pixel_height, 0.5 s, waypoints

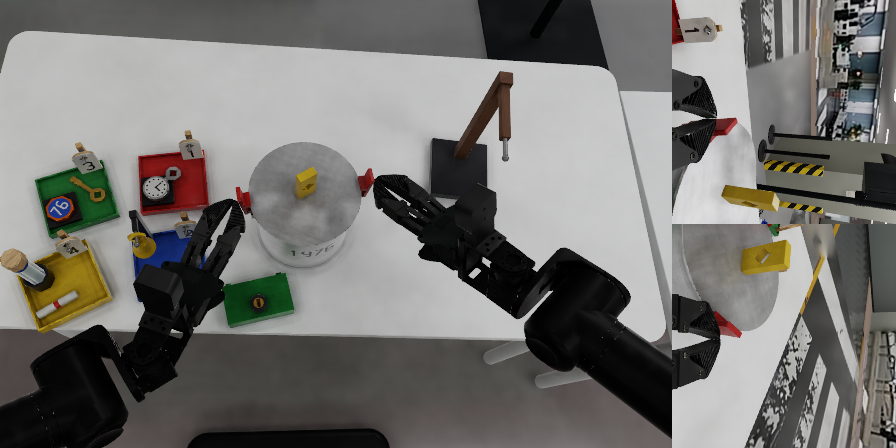R 142 793 377, -61 36 71, 76 0 65, 0. L -95 794 327, 32 15 94, 95 0 -32, 0. Camera 962, 8 93 36, 100 -8 0

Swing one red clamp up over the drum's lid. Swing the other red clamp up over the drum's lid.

R376183178499500500500 L237205177501500499500
